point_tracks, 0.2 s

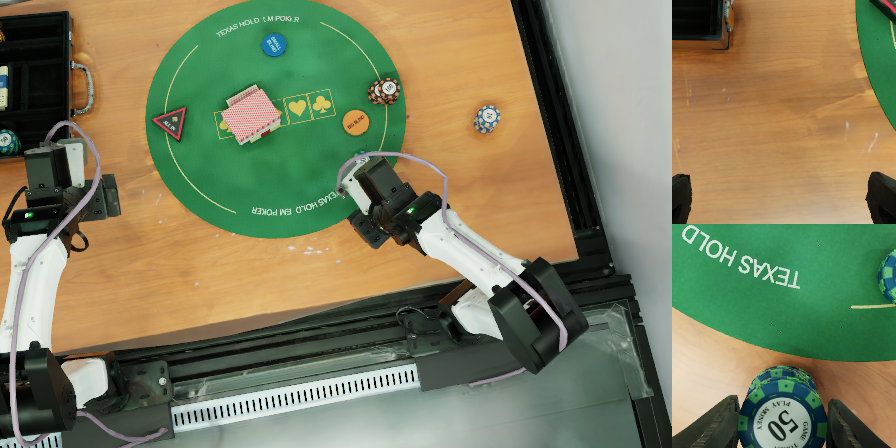R 55 -17 1412, -29 -3 96, 69 -70 19, 39. L -418 -53 1345, -6 -24 97, 99 -11 3, 81. Camera 1417, 0 -25 -97
0: (392.3, 215.7, 1.297)
1: (356.2, 225.9, 1.406)
2: (378.9, 202.6, 1.417)
10: (66.1, 207.8, 1.229)
11: (115.6, 188.7, 1.347)
12: (54.6, 195.6, 1.343)

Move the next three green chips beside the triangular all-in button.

0: (358.8, 201.6, 1.287)
1: (326.4, 210.4, 1.396)
2: (344.2, 191.2, 1.405)
10: (66.3, 208.0, 1.229)
11: (115.7, 188.8, 1.347)
12: (54.6, 195.7, 1.343)
